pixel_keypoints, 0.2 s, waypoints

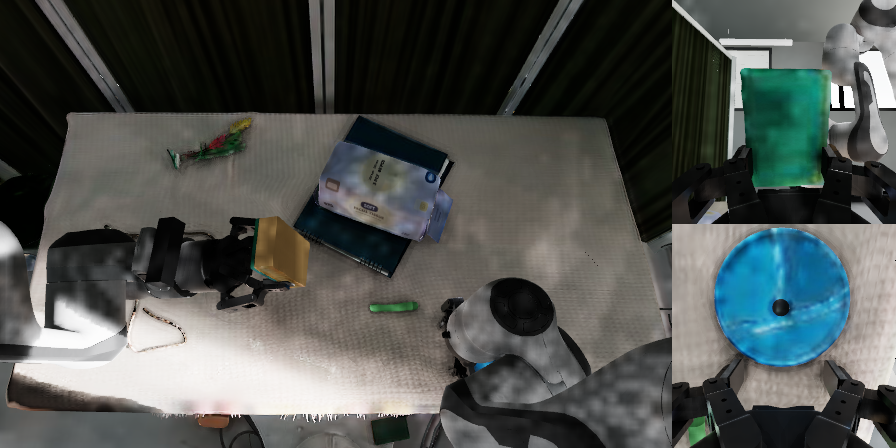R 204 219 825, -1 39 92, 12 92 -38, 70. L -70 49 625, 93 -9 -35, -6 92 -38, 52. Camera 857, 1 -38 -93

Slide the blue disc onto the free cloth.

R647665498620643499633720500 L380562500455571513457537488
